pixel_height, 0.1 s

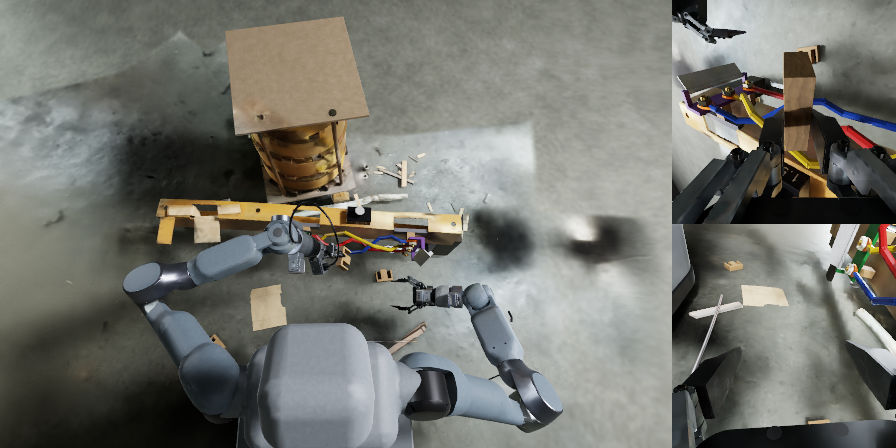R 218 1286 224, -91 41 12, 1 -26 97, 86. L 29 1151 327, 59 81 5, -81 59 5, 20. Camera 1546, 1 93 36, 100 -1 0

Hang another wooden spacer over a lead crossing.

R392292242518489480501 L337244406510498526487
